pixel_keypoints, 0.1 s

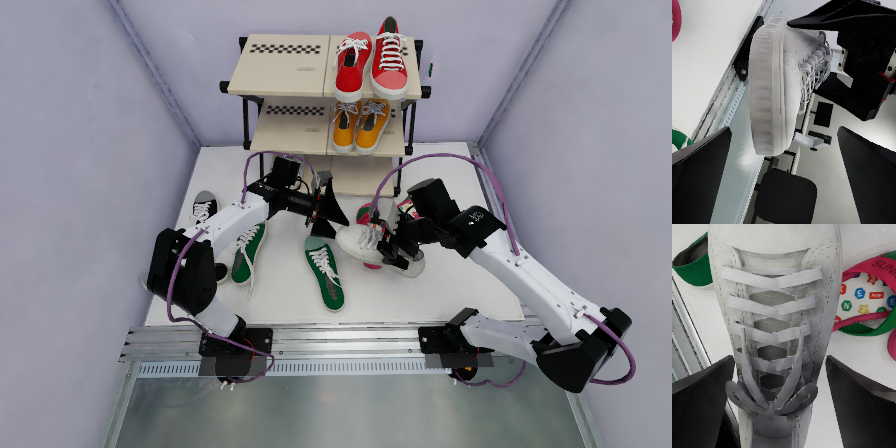R 134 60 718, -61 19 77, 34 -82 47, 76. L 11 10 728, 95 28 15, 26 -41 -87, 87. Camera 849, -1 -50 -86

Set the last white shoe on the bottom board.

R592525500549550513555522487 L463488502514493503501519511
